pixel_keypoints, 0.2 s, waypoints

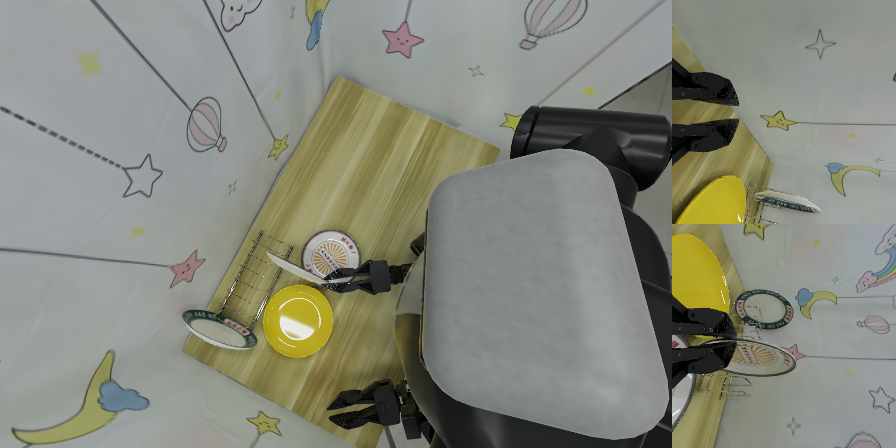R -27 150 727, -99 10 -5, -11 -98 18, 5. L -9 467 697, -95 28 13, -26 -95 17, 17. Camera 862, 0 -19 -98

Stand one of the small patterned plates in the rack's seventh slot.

R525572493479585499479574497 L543766500495767501498795499
